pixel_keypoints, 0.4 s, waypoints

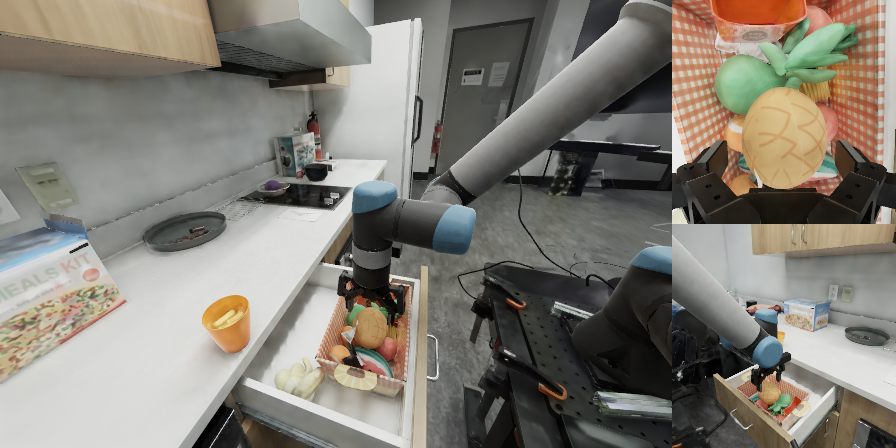R 76 205 533, 4 89 46, 90 16 -39, 85. Camera 588, -5 -89 -45

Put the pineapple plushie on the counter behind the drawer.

R534595541514644533553664540
